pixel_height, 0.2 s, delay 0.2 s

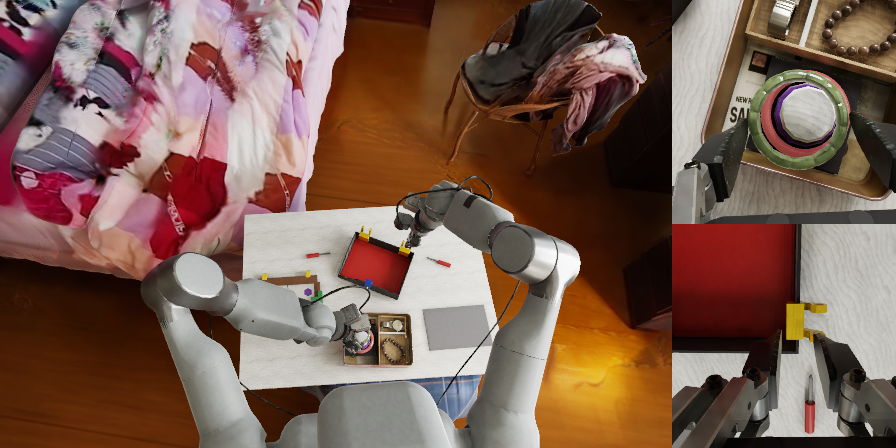R 217 1248 546, -13 99 6, 37 -1 93, 24. L 55 1290 274, 35 93 11, 32 -1 -95, 67. Camera 1391, -1 90 44, 100 1 0

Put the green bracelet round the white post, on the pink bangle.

R408243144500500500499 L360336102500501499494
